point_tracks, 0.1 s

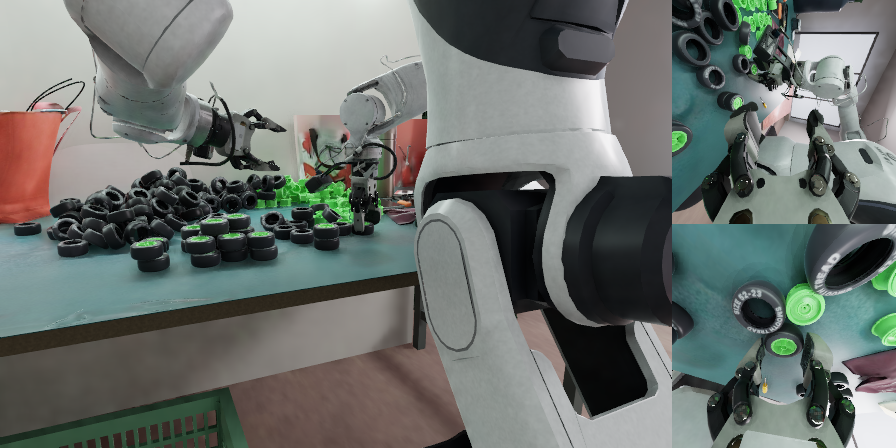R 61 4 1003, -1 97 23, 35 -21 91, 52. L -113 -142 846, 72 15 68, 22 -98 -2, 61. Camera 248, 0 -97 -23
0: (364.5, 171.9, 0.975)
1: (358.4, 229.5, 0.970)
2: (367.9, 222.5, 1.036)
10: (218.8, 130.1, 0.765)
11: (280.6, 127.2, 0.846)
12: (271.2, 169.7, 0.847)

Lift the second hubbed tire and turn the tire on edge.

0: (364.5, 169.5, 0.974)
1: (359.6, 226.3, 0.977)
2: (366.9, 221.0, 1.027)
10: (218.7, 130.0, 0.765)
11: (280.6, 127.2, 0.846)
12: (271.2, 169.9, 0.847)
